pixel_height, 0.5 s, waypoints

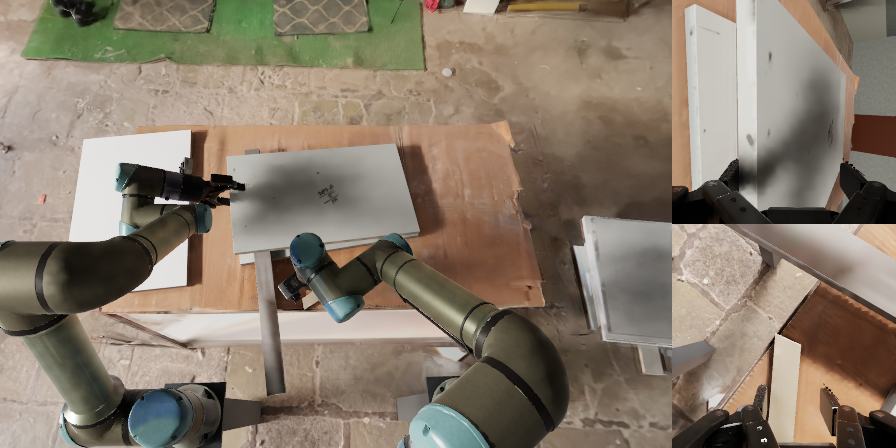R -45 1110 306, 1 100 2, -61 -1 79, 50. L -273 1069 572, 83 54 14, 54 -84 9, 88. Camera 1176, 1 91 41, 100 -1 0

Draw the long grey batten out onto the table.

R283275087538430484519 L239195107500500500499
